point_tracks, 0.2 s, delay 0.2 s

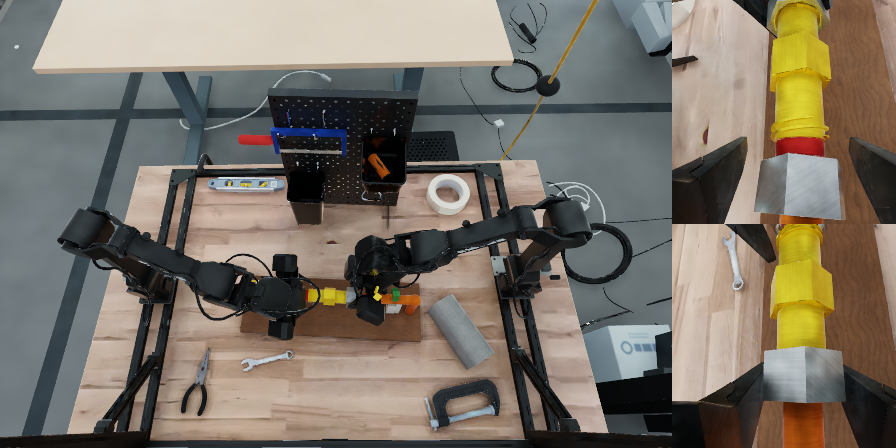R 40 174 937, -57 54 62, 7 -71 70, 42. L -73 168 942, 66 11 74, -5 99 -10, 63. Camera 1029, -3 -45 -89
0: (385.7, 273.9, 0.863)
1: (352.4, 308.9, 0.916)
2: (353.4, 286.8, 0.959)
10: (265.0, 296.4, 0.854)
11: (304.3, 312.8, 0.938)
12: (306.2, 277.3, 0.947)

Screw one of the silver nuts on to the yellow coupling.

0: (385.7, 273.8, 0.863)
1: (352.5, 306.5, 0.920)
2: (353.4, 288.9, 0.954)
10: (261.8, 294.0, 0.853)
11: (300.7, 312.7, 0.936)
12: (303.0, 276.7, 0.949)
